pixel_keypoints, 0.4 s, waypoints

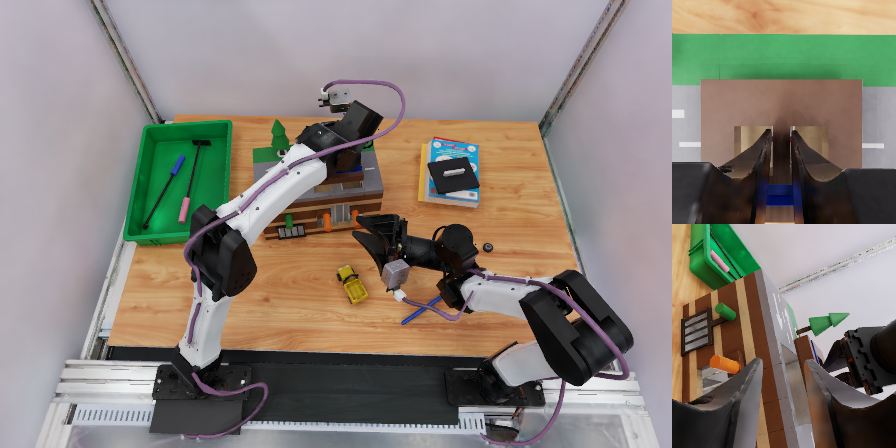R 48 11 864, -98 -19 5, 13 -80 -59, 33. L -1 -150 952, -11 -33 94, 99 -12 7, 12. Camera 960, 0 -51 -86

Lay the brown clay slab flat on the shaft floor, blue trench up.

R582525500521522498525495502 L505416497504400497495401498
